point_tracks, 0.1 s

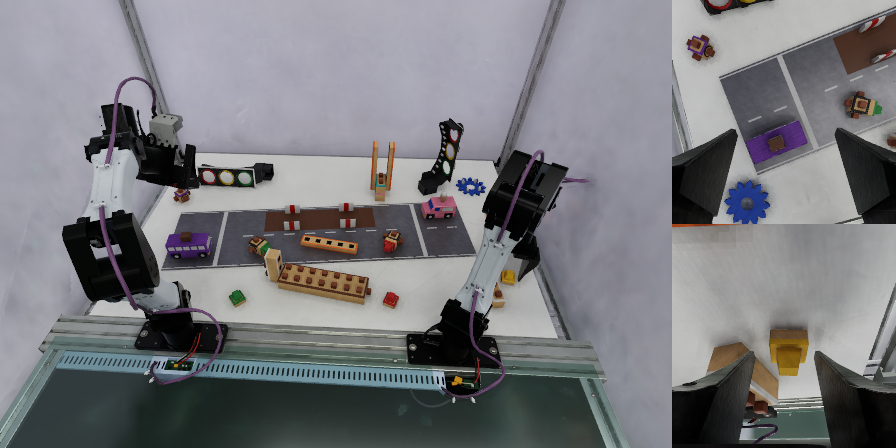R 442 124 1017, -1 74 67, 96 19 -20, 54. L -379 -110 961, 25 -7 96, 95 21 -23, 88. Camera 819, -1 -73 -69
0: (523.1, 238.6, 0.937)
1: (492.9, 269.1, 1.024)
2: (523.1, 275.3, 1.009)
10: (144.4, 176.6, 0.845)
11: (199.2, 183.1, 0.948)
12: (161.3, 174.9, 0.974)

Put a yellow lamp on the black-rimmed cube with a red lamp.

0: (522.6, 241.2, 0.944)
1: (493.0, 270.7, 1.033)
2: (523.0, 276.9, 1.018)
10: (144.4, 176.7, 0.845)
11: (199.2, 183.1, 0.948)
12: (161.3, 175.0, 0.974)
